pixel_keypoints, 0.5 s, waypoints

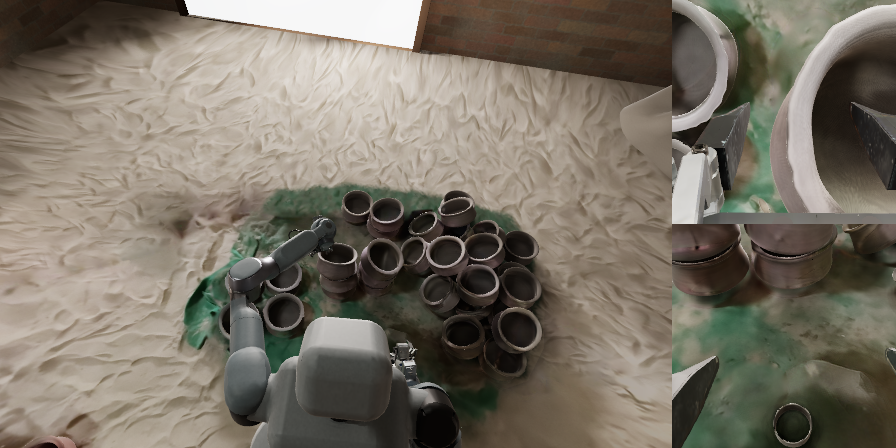R 228 464 1355, -7 -34 94, 100 -5 6, 101. L -75 139 1547, -10 39 92, 97 -18 18, 62. Camera 1626, 1 -56 -83

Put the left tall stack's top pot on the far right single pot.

L485534503485546499482547506
